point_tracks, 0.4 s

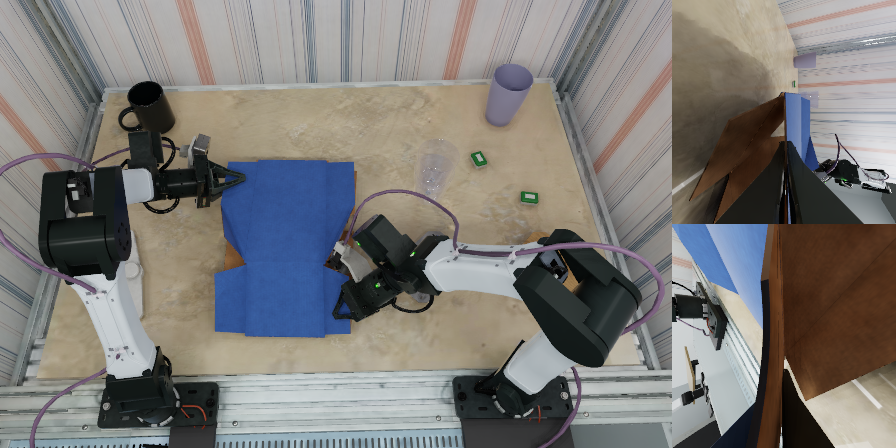R 5 164 926, -64 53 56, 60 -12 79, 3. L -193 -91 1019, 93 -11 35, 26 -47 -84, 2. Camera 936, -1 -50 -87
0: (384.2, 283.5, 0.858)
1: (335.1, 315.5, 0.917)
2: (342.5, 312.3, 0.935)
10: (177.7, 183.9, 0.976)
11: (240.4, 175.7, 1.009)
12: (239.2, 181.8, 1.028)

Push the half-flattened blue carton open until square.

0: (388.6, 281.2, 0.858)
1: (340.8, 313.6, 0.919)
2: (346.9, 309.9, 0.935)
10: (173.4, 186.6, 0.964)
11: (236.3, 175.7, 1.001)
12: (235.2, 181.1, 1.018)
